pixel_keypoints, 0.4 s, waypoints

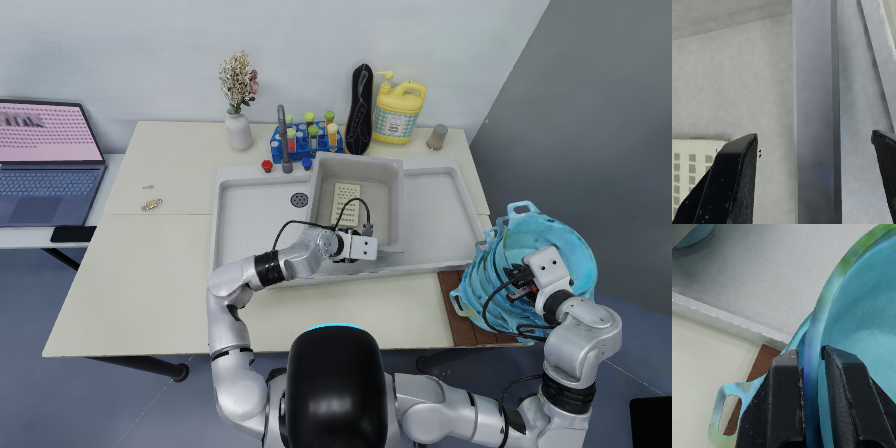R 331 86 626, -23 -36 90, 90 -44 5, 7. L 52 55 797, 52 10 85, -10 99 -5, 44. Camera 868, 5 -51 -86

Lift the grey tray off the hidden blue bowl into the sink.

R721622522665576523675568522 L498531519522556517525512517
